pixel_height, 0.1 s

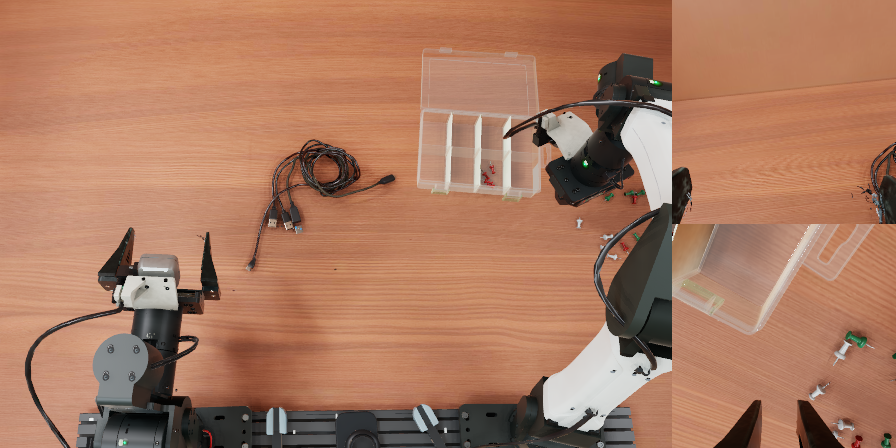R 340 810 296, -1 100 -6, 91 4 42, 18. L -224 708 199, 2 9 100, 99 13 -3, 93. Camera 881, -1 96 30, 100 1 0

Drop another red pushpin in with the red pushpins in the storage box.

R595205081504497499500 L169240174
